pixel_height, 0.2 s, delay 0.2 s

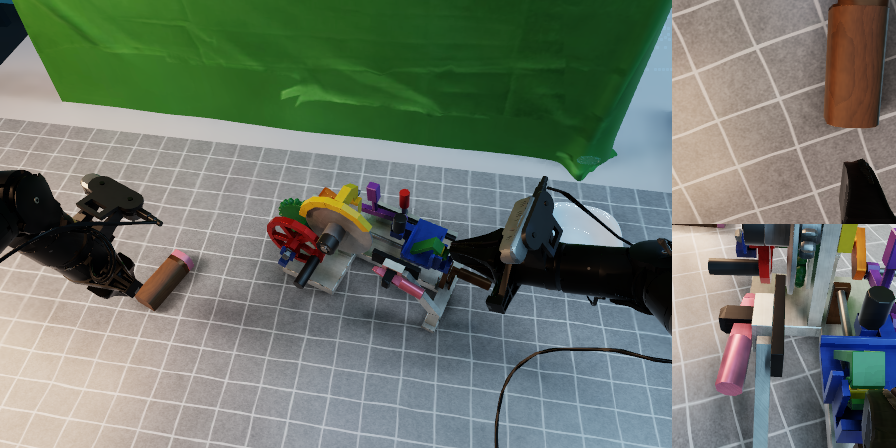R 166 542 340, -76 46 45, 48 -7 87, 0. L -287 562 306, 8 98 16, 86 1 -51, 22. Camera 661, 0 82 58, 100 0 0

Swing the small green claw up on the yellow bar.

R454240145490500480500 L118280099500500500501
